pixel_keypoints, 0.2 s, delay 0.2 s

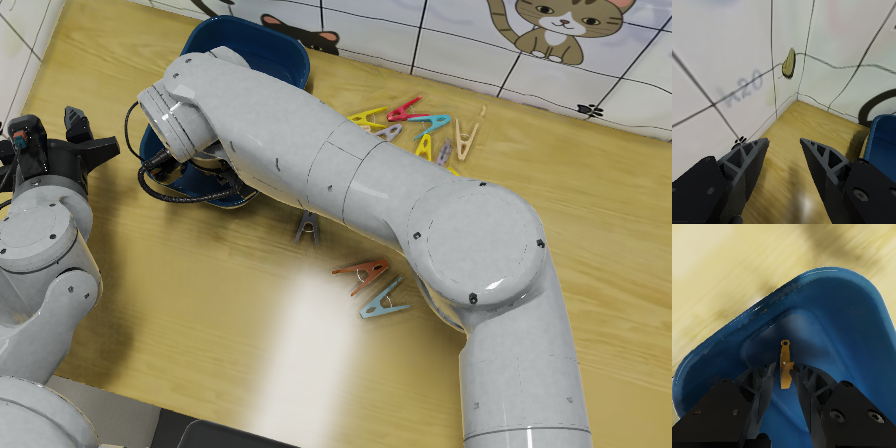R -141 -85 1049, -6 13 99, -55 -83 7, 22. L -332 -121 973, -25 -63 73, 95 -29 7, 37. Camera 1035, 0 -24 -97

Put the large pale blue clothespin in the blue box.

R393363427411424435390374436 L217437500243335500191357500
